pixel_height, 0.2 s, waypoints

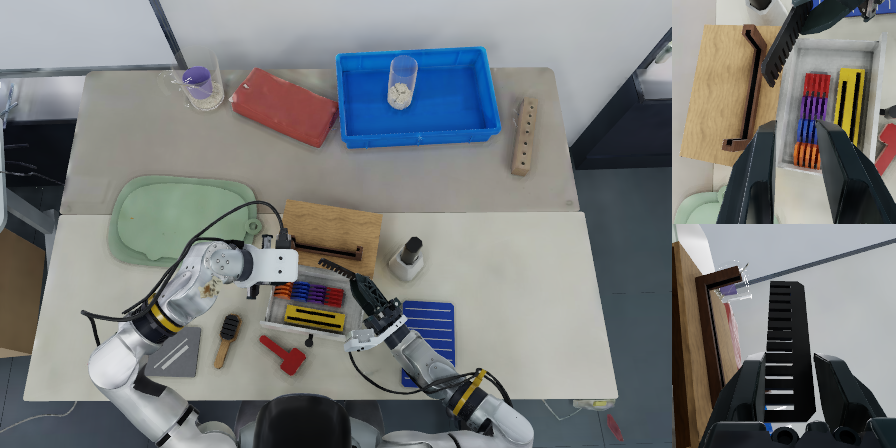R 30 914 235, -60 -14 78, 29 -95 5, 27. L -80 846 236, 61 78 15, -3 21 -98, 20. Camera 1085, -1 94 35, 100 1 0

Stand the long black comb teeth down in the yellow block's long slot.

R347280178511487483473 L292271239500500500499
